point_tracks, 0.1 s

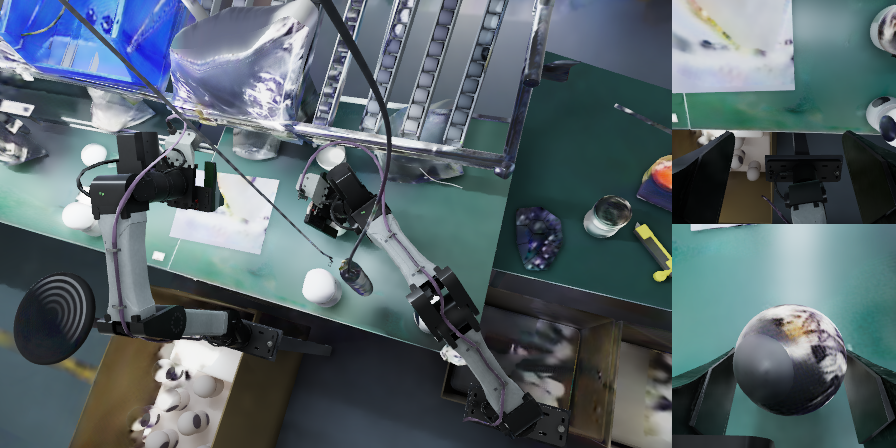R -34 -31 1148, -66 -1 75, 30 -92 26, 81. L -293 -61 981, 32 -17 93, 94 18 -29, 87. Camera 1259, -23 -30 -92
0: (355.2, 211.3, 1.059)
1: (316.5, 230.2, 1.135)
2: (328.7, 194.3, 1.162)
10: (165.5, 203.2, 0.869)
11: (223.5, 200.2, 0.966)
12: (181.8, 192.3, 0.997)

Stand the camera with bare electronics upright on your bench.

0: (352.4, 212.2, 1.064)
1: (315.0, 223.8, 1.141)
2: (321.1, 202.1, 1.156)
10: (165.5, 203.3, 0.869)
11: (223.5, 200.2, 0.966)
12: (181.8, 192.4, 0.997)
